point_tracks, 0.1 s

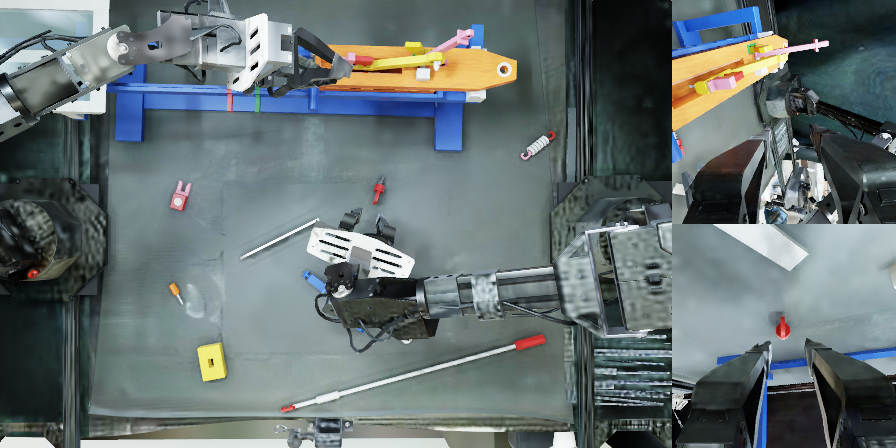R 53 -11 785, 16 -48 86, -95 -32 0, 24. L 0 -168 548, 91 -6 41, 41 9 -91, 30. Camera 839, 0 -2 -100
0: (360.6, 258.1, 0.682)
1: (382.5, 221.7, 0.785)
2: (356.2, 212.8, 0.785)
10: (228.3, 64.8, 0.500)
11: (346.0, 68.4, 0.526)
12: (327.5, 77.1, 0.571)

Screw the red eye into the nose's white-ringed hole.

0: (362.3, 254.7, 0.685)
1: (384.7, 219.4, 0.788)
2: (358.7, 210.0, 0.788)
10: (228.4, 64.8, 0.500)
11: (346.0, 68.4, 0.526)
12: (327.5, 77.1, 0.571)
